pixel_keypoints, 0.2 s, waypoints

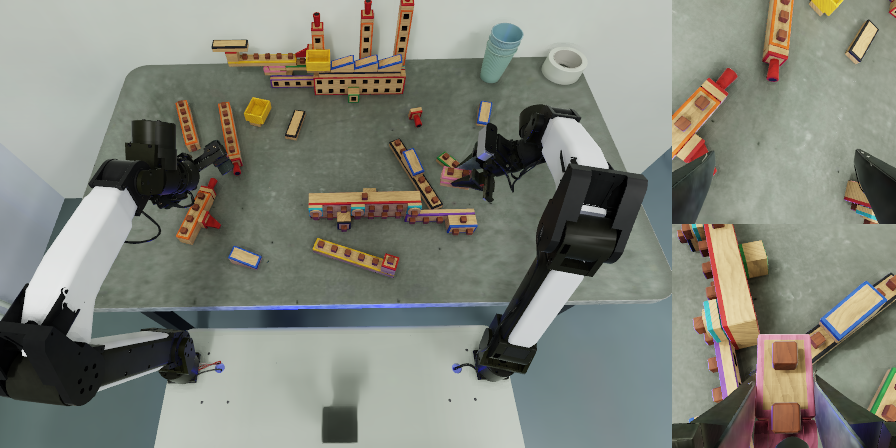R 267 -104 866, -65 21 73, 24 -86 46, 31. L -257 -97 784, 13 -15 98, 85 -49 -18, 86. Camera 823, -1 -48 -88

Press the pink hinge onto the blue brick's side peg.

R684421491629458491628446475 L340430500392408501352447499
